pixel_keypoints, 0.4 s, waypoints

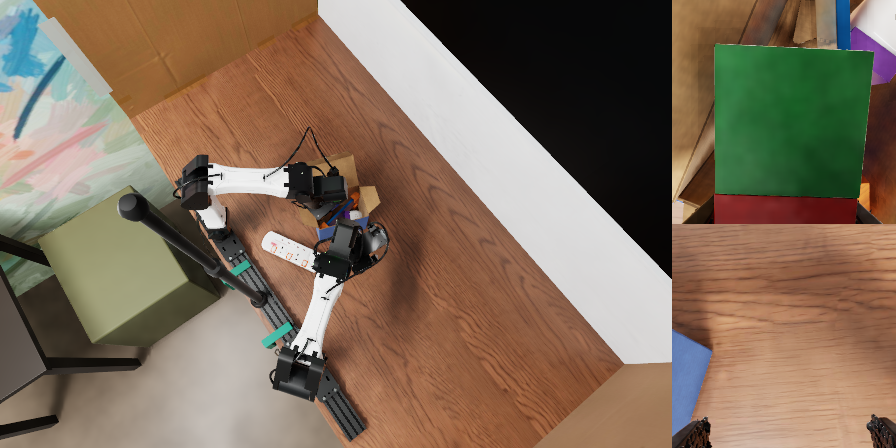R 89 67 1193, 51 -10 86, 54 81 -22, 58. L -43 -56 1256, 16 14 98, 64 74 -21, 36. Camera 1349, 1 -31 -95

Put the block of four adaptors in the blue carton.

R511546500523516501540555499 L476466522488480523483474517
